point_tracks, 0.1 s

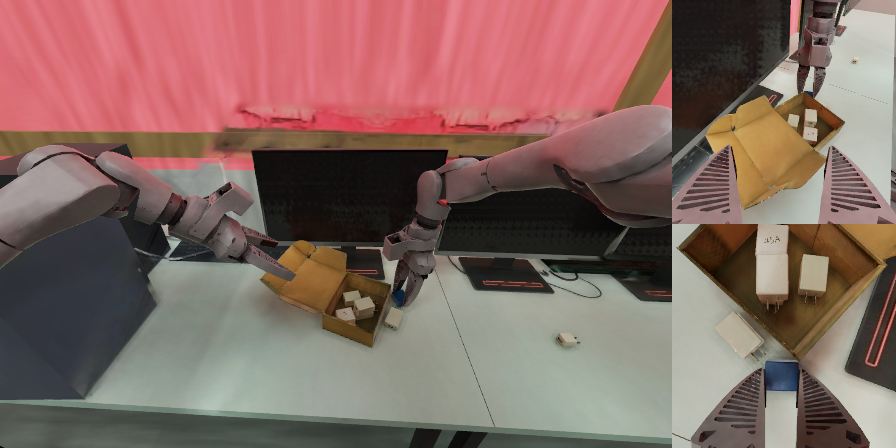R 187 204 771, -13 86 49, -30 -51 81, 43. L -128 81 633, 63 43 65, 46 48 -75, 119. Base. Camera 607, 1 -84 -54
0: (413.3, 262.3, 0.712)
1: (407.5, 304.0, 0.745)
2: (396.4, 288.0, 0.796)
10: (236.8, 238.7, 0.555)
11: (291.0, 277.5, 0.581)
12: (272.9, 243.1, 0.685)
base: (0.000, 0.000, 0.000)

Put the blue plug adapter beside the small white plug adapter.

0: (414.3, 259.8, 0.705)
1: (404.5, 296.4, 0.756)
2: (401.0, 291.3, 0.772)
10: (236.8, 238.7, 0.555)
11: (291.0, 277.4, 0.581)
12: (272.8, 243.0, 0.685)
